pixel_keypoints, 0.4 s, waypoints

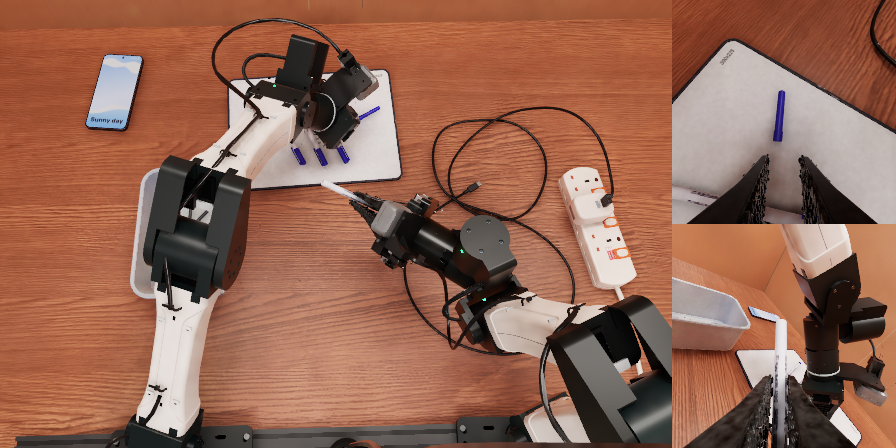R 36 -30 795, -82 -51 26, 46 -86 -22, 8. L 26 -181 994, 52 -6 85, 58 76 -30, 19. Camera 905, 0 -35 -93

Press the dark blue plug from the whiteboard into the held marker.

R602535498523476496530458498 L476332501523357500508330502
